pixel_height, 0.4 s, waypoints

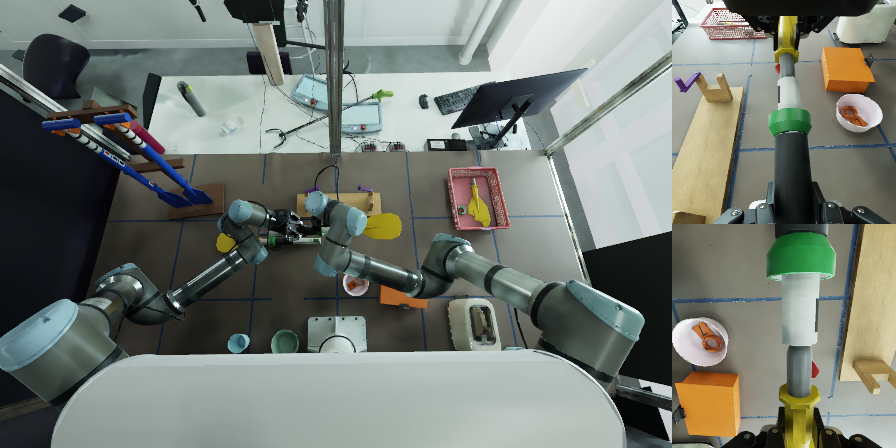R 62 1024 323, 42 91 2, 1 -3 100, 26. L -147 1070 325, 63 77 0, -1 1 -100, 37. Camera 1276, -1 95 32, 100 1 0

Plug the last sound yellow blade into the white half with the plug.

R343229244500501499474 L303231205500500500463
